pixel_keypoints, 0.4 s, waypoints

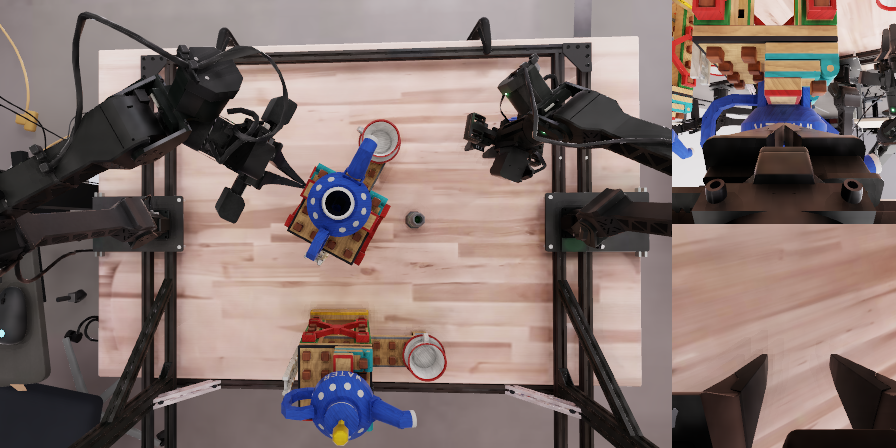R 300 -155 792, -33 9 94, -92 -26 -30, 43. L -58 -63 567, 79 41 46, 47 -88 -2, 0. Camera 850, -5 0 -100

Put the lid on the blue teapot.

R726353447709362449675366476 L389378500466428500458449500
